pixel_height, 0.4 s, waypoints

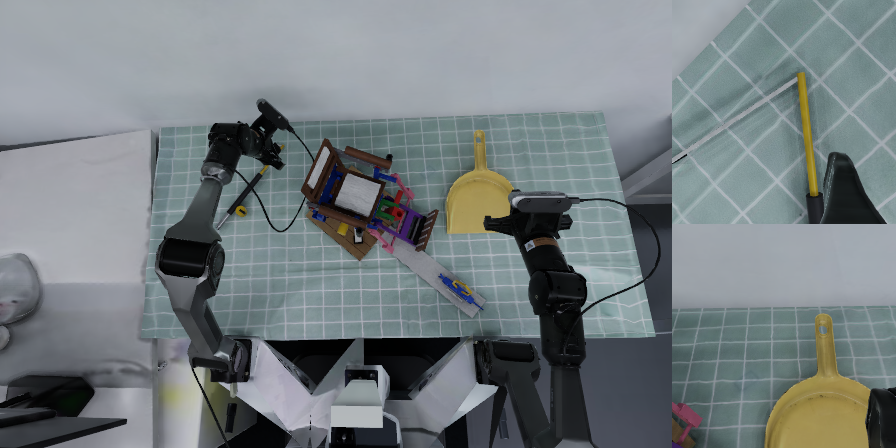R 292 761 287, 0 50 87, 100 0 0, 0. L -220 915 487, 13 92 38, 71 18 -68, 28. Camera 1062, -6 95 30, 100 6 0

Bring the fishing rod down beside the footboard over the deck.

R516197301 L262164054488485498501
